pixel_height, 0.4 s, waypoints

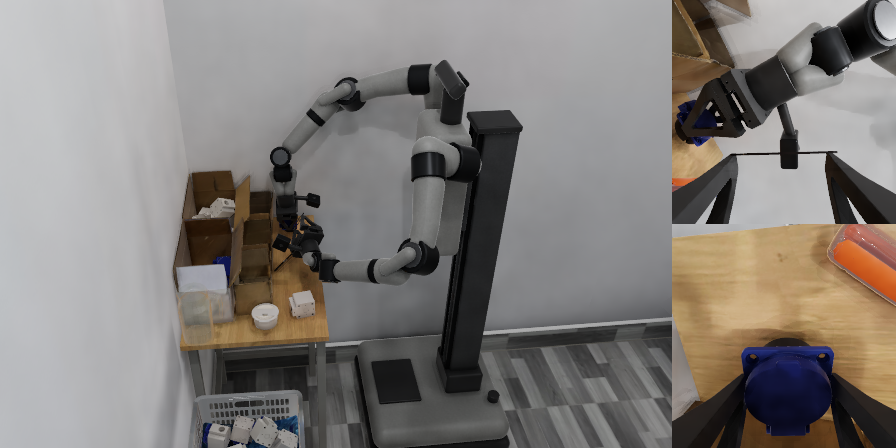R -155 1205 1773, 5 98 18, 4 18 -98, 49. L -108 1113 1619, -29 -18 94, 41 -91 -4, 56. Camera 1247, 0 56 83, 100 0 0

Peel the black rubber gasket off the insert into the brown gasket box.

R289224037499500500458 L302225130502499489498
